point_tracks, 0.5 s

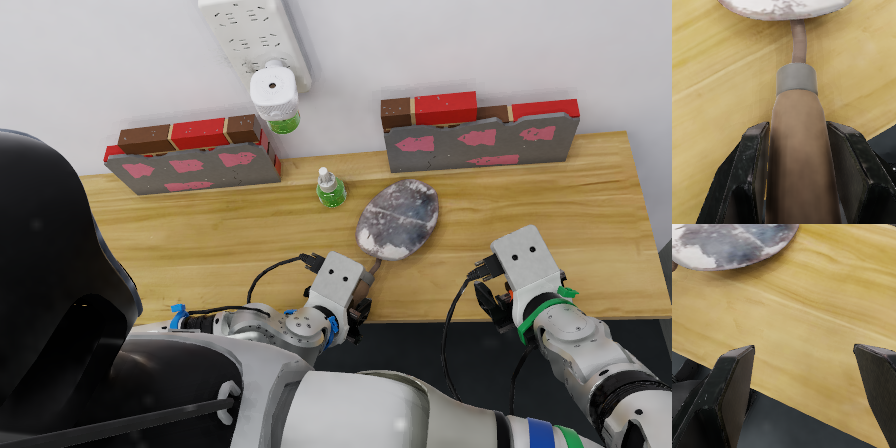R 206 66 636, -14 -28 95, 91 -41 1, 55. L 28 103 721, 45 -20 87, 85 40 -34, 32. Camera 717, -20 -44 -88
0: (553.5, 321.1, 0.522)
1: (473.9, 289.1, 0.636)
2: (528.5, 264.3, 0.636)
10: (314.8, 329.7, 0.616)
11: (371.9, 305.2, 0.712)
12: (340.4, 288.9, 0.730)

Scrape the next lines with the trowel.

0: (553.5, 321.1, 0.522)
1: (473.7, 289.2, 0.636)
2: (529.0, 264.1, 0.636)
10: (313.8, 323.7, 0.593)
11: (364.9, 293.3, 0.692)
12: (352.2, 287.1, 0.700)
